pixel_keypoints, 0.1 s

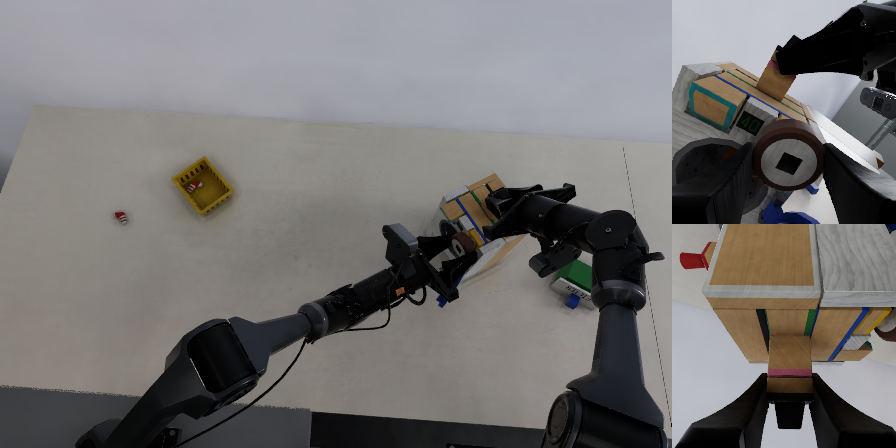R 282 -39 812, -33 -29 90, -88 43 -18, 31. L 218 44 841, 89 -42 19, 41 52 -75, 51. Camera 966, 0 -39 -92

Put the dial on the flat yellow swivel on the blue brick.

R707500507658470502649478508 L566582495630544513620529477
